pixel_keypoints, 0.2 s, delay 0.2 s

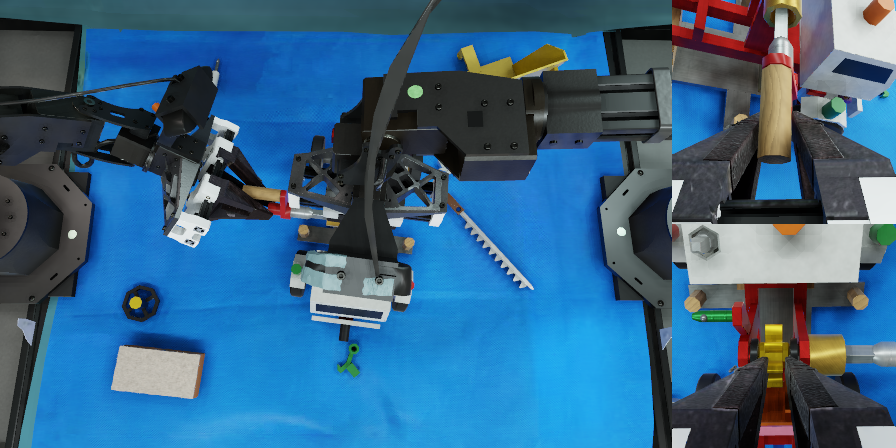R 30 -8 524, -2 34 94, -99 -13 3, 9. L -84 -22 545, 83 38 41, -9 81 -58, 13. Camera 657, 1 -23 -97

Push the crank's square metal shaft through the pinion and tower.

R535419500534491500517487500 L339410499436484505438465491
